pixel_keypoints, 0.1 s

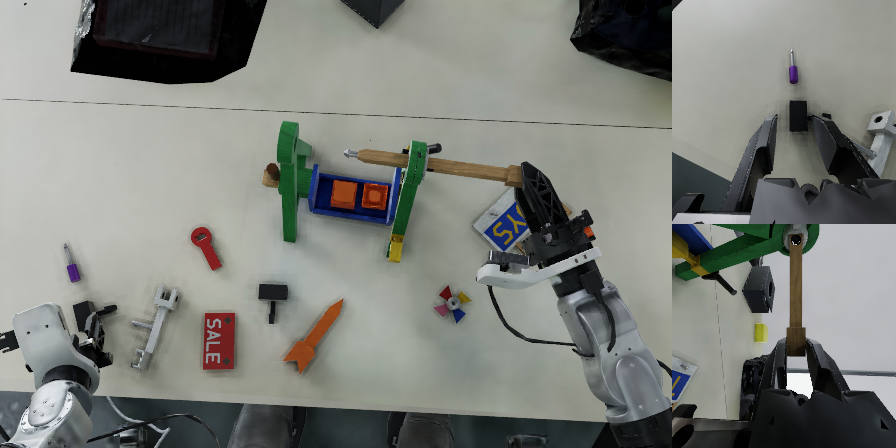R 201 -51 673, -37 -90 23, 0 -24 -97, 18. L -324 123 794, -22 -47 85, 95 -32 7, 36. Camera 834, 0 -24 -97

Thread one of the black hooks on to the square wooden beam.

R738583500684433487690424513 L232738509269628508222651507
